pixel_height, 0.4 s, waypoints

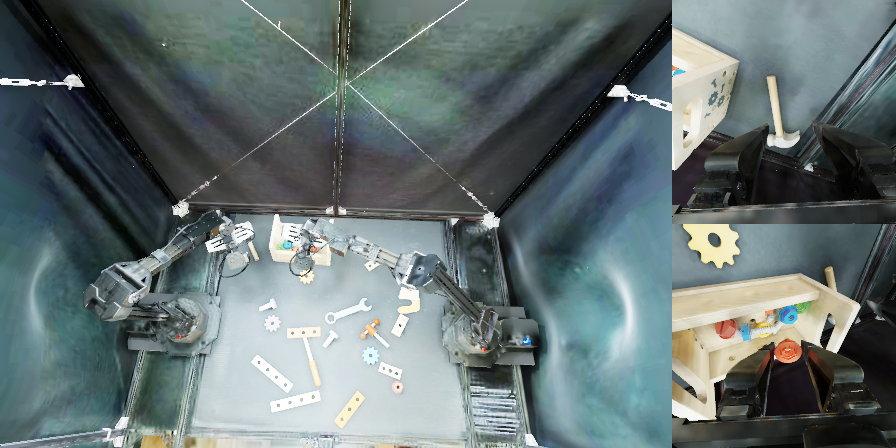R -117 1130 494, -40 89 22, -91 -42 5, 31. L -311 1147 477, 5 100 8, -91 8 -41, 52. Camera 1246, 1 90 44, 100 -2 0

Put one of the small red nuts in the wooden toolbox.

R297238113500501499469 L239245099
